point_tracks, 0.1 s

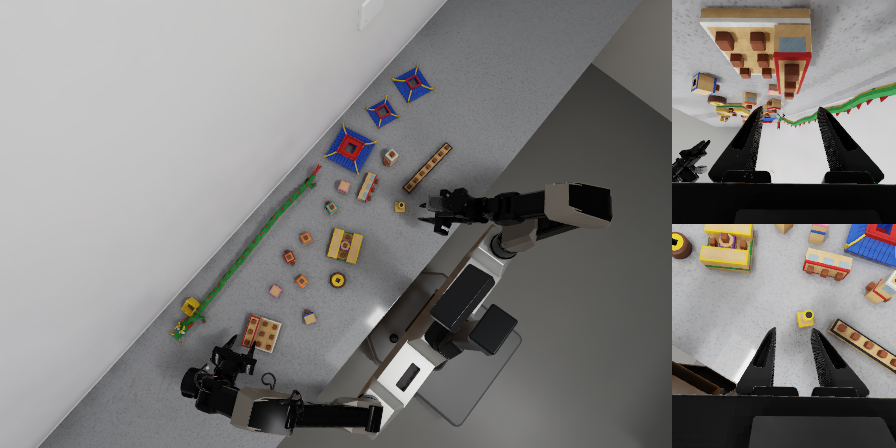R 258 -34 1172, -69 -2 73, 20 -96 17, 37. L -272 348 1166, 20 -48 86, -95 -30 5, 56. Camera 1303, 0 -17 -99
0: (459.3, 212.6, 1.084)
1: (420.9, 221.9, 1.167)
2: (424.1, 203.5, 1.176)
10: (226.9, 373.9, 1.064)
11: (232.5, 337.3, 1.168)
12: (256.4, 345.4, 1.164)

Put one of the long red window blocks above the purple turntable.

0: (459.4, 212.4, 1.082)
1: (420.9, 221.5, 1.164)
2: (424.1, 203.3, 1.173)
10: (227.0, 374.1, 1.066)
11: (232.6, 337.6, 1.170)
12: (256.4, 345.5, 1.166)
